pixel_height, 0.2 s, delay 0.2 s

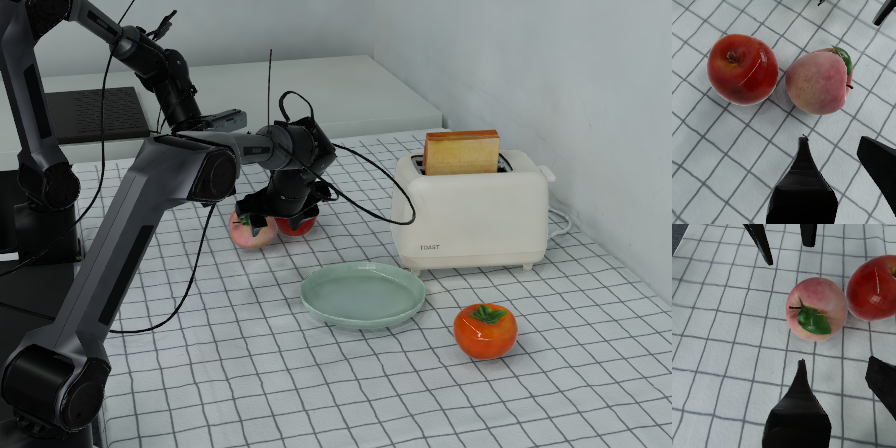R -96 607 1382, -26 77 58, 91 -1 42, 55. L -195 606 1500, 38 87 -31, -63 0 -77, 47. Camera 679, 0 40 92, 100 0 0

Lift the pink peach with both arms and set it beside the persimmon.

R269220076500498502499 L217194073500500500499
